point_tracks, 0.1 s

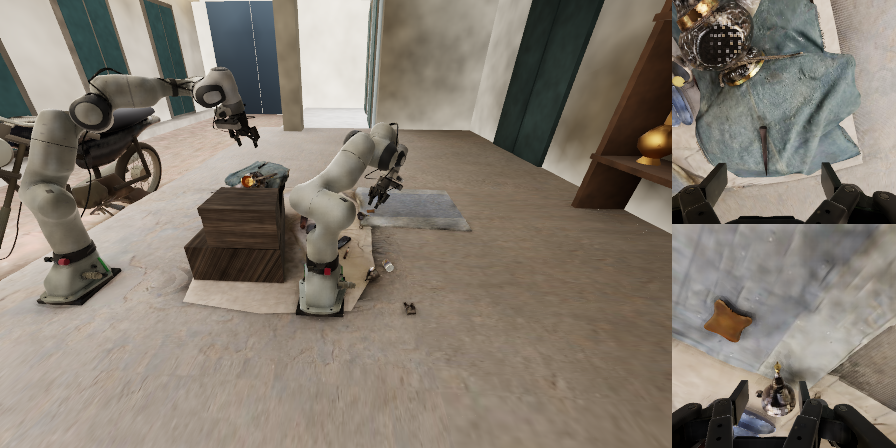R 209 -105 1551, -42 89 19, 54 42 -73, 51. L -434 -384 1361, 9 69 72, -95 -15 27, 88. Camera 745, 0 -87 -49
0: (382.5, 185.9, 1.528)
1: (369.0, 203.0, 1.577)
2: (377.0, 207.7, 1.525)
10: (240.2, 123.6, 1.276)
11: (239.2, 145.8, 1.376)
12: (258.0, 147.5, 1.347)

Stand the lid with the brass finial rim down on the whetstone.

0: (381.8, 187.6, 1.528)
1: (368.4, 204.8, 1.578)
2: (376.4, 209.4, 1.525)
10: (240.3, 123.5, 1.276)
11: (239.3, 145.8, 1.376)
12: (258.1, 147.5, 1.347)
